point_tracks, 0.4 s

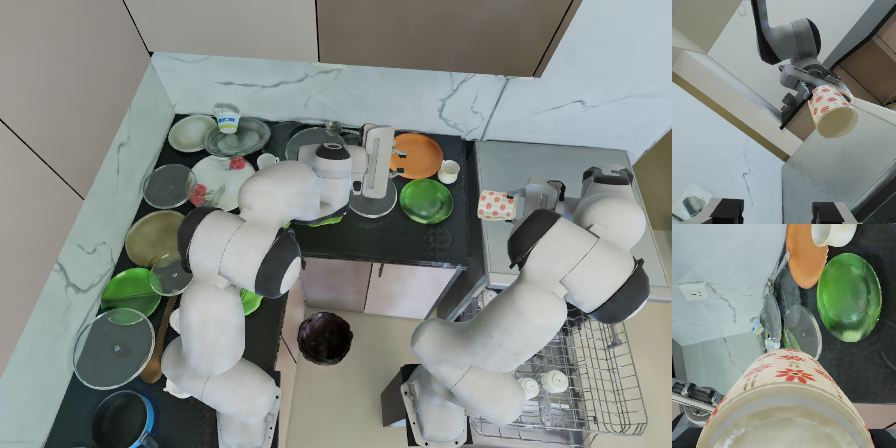R 493 -48 1148, -88 -14 46, 22 74 64, 74. L 180 -169 1124, 98 0 18, -8 90 42, 33. Camera 1250, -1 -48 -88
0: (558.3, 212.4, 1.093)
1: (511.3, 194.1, 1.118)
2: (509.4, 219.5, 1.178)
10: (358.8, 161.7, 1.103)
11: (399.6, 172.1, 1.136)
12: (402.4, 153.6, 1.113)

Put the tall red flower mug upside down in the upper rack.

0: (608.3, 239.1, 1.057)
1: (558.3, 228.8, 1.145)
2: (561.3, 246.2, 1.157)
10: (356.6, 162.9, 1.100)
11: (397.1, 174.1, 1.135)
12: (400.4, 155.4, 1.112)
